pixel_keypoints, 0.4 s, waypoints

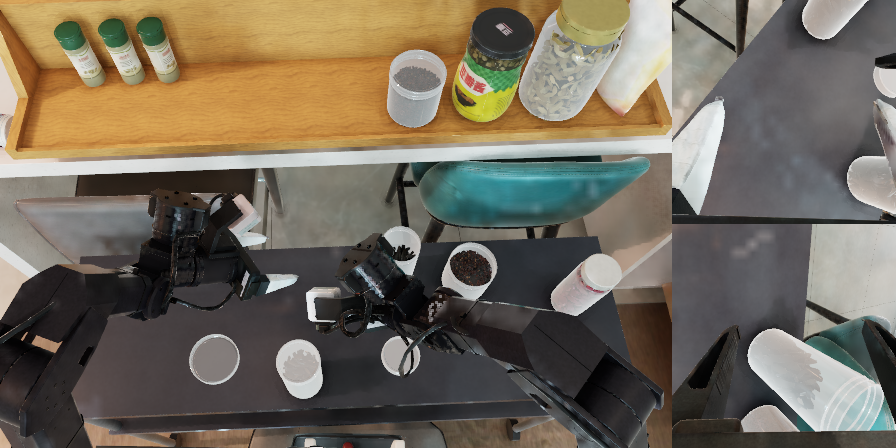R 35 87 868, -31 -12 94, -10 -98 -16, 81. L -93 51 851, 75 -4 66, 55 60 -59, 89. Camera 776, -1 -45 -89

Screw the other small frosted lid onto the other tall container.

R579650495564714470554620522 L427558640503601593493520579
